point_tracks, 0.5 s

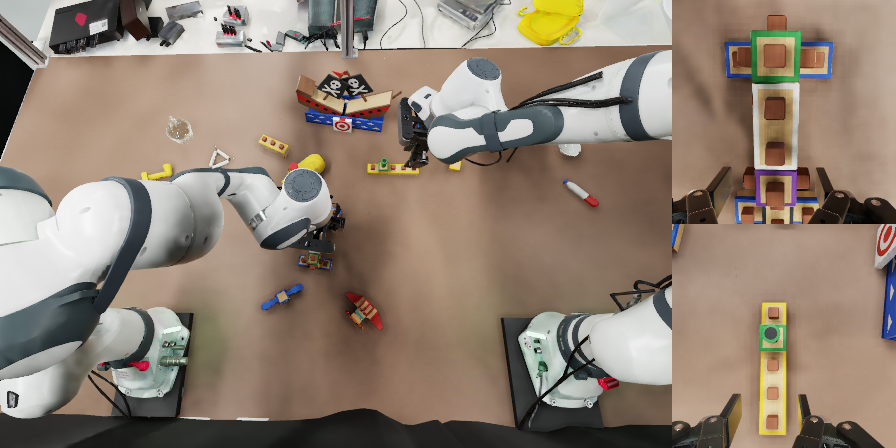R 213 -198 963, -22 30 93, 4 -95 32, 50. L -43 10 940, 5 23 97, -98 -15 9, 72. Camera 946, -4 -32 -95
0: (427.9, 134.0, 0.851)
1: (408.7, 167.3, 0.951)
2: (407.9, 146.3, 0.974)
10: (316.7, 216.7, 0.824)
11: (305.5, 224.9, 0.944)
12: (337.0, 229.8, 0.936)

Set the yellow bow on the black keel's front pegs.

0: (427.9, 133.9, 0.851)
1: (408.7, 167.3, 0.951)
2: (407.9, 146.2, 0.974)
10: (299.7, 177.3, 0.757)
11: (292.7, 198.2, 0.872)
12: (320.4, 193.0, 0.873)
